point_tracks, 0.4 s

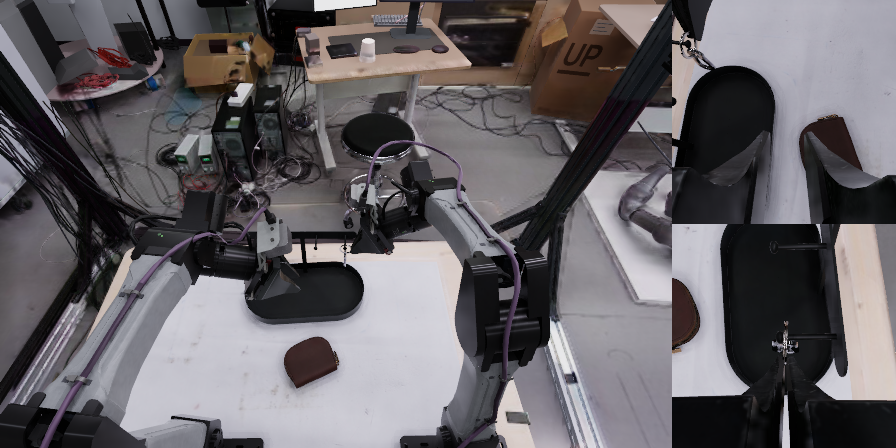R 41 52 776, -87 30 39, 5 -74 67, 2. L -77 103 648, 89 18 42, 13 78 -61, 24. Camera 809, -1 -65 -76
0: (406.8, 232.0, 0.729)
1: (354.8, 251.8, 0.768)
2: (354.9, 244.0, 0.783)
10: (226.9, 272.3, 0.598)
11: (294.4, 291.1, 0.635)
12: (293.1, 270.2, 0.661)

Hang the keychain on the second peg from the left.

0: (407.8, 234.0, 0.721)
1: (354.9, 252.9, 0.761)
2: (355.0, 245.6, 0.774)
10: (226.9, 272.4, 0.598)
11: (294.4, 291.1, 0.635)
12: (293.1, 270.4, 0.661)
